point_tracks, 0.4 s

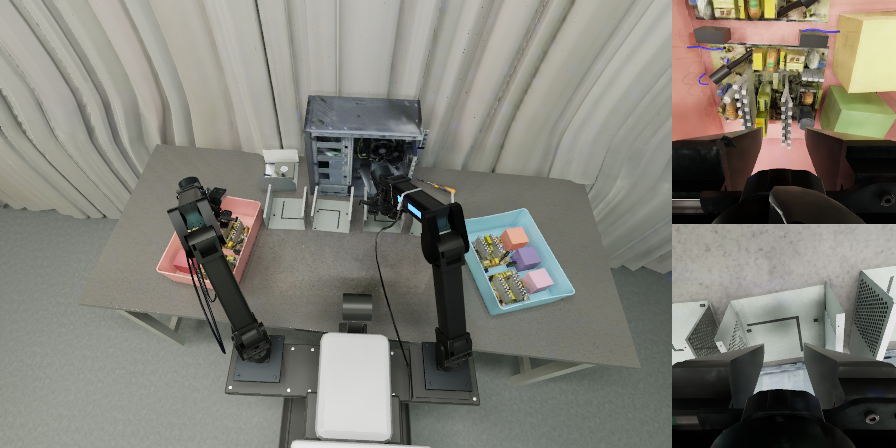R 161 -32 1200, 3 27 96, -97 -21 9, 34. L -398 -5 1224, 7 27 96, -98 -18 13, 38. Camera 1146, 0 -51 -86
0: (387.6, 203.0, 1.084)
1: (391.6, 216.3, 1.197)
2: (375.7, 213.0, 1.202)
10: (206.0, 212.1, 1.109)
11: (212.9, 221.2, 1.227)
12: (228.8, 224.2, 1.220)

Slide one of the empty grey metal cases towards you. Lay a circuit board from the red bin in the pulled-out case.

0: (356.4, 194.9, 1.108)
1: (362.3, 208.0, 1.222)
2: (346.8, 206.5, 1.224)
10: (206.0, 212.1, 1.109)
11: (213.1, 221.2, 1.227)
12: (228.6, 224.2, 1.220)
